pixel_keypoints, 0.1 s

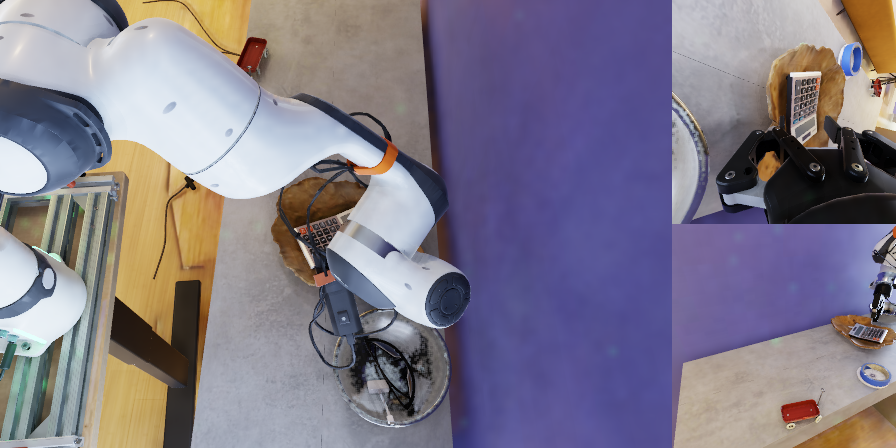R 22 51 928, -33 -11 94, -24 -95 -20, 60. Camera 937, 0 -45 -89

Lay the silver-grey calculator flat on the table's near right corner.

R533557526513571524502507522
